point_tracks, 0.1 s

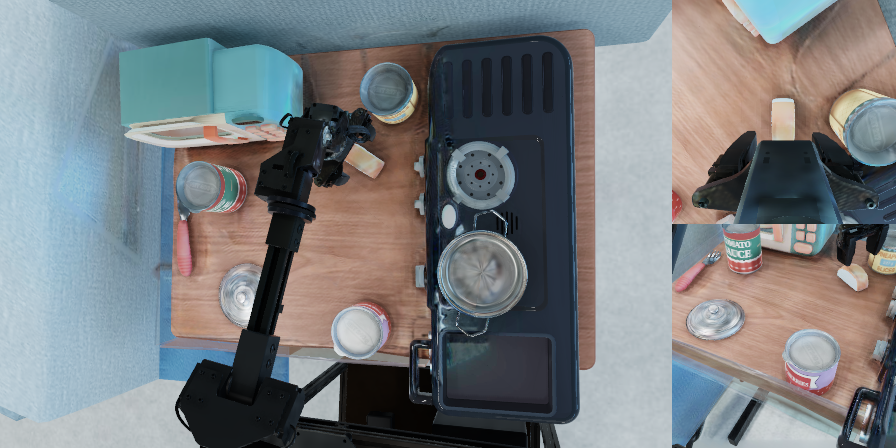R 20 -88 710, 28 0 96, 52 -84 -15, 50. Camera 749, -28 -2 -96
0: (322.4, 140.4, 0.595)
1: (337.1, 177.8, 0.715)
2: (366.6, 130.0, 0.704)

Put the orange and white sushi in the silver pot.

0: (319.2, 140.3, 0.598)
1: (333.5, 178.0, 0.718)
2: (363.2, 129.8, 0.708)
